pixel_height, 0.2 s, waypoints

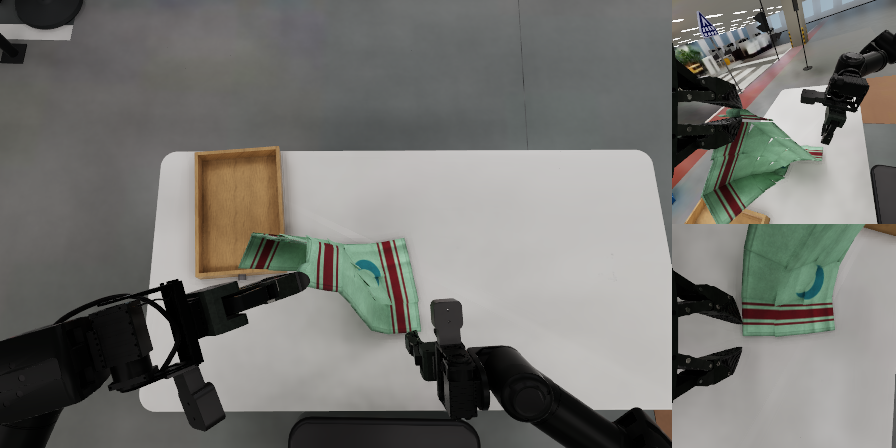R 188 1035 37, -3 93 37, 100 0 7, 36. L -52 694 102, 72 60 36, -64 77 1, 12. Camera 1099, 0 97 26, 100 0 0

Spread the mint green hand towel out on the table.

R426333064500500500499 L300279405500500500488
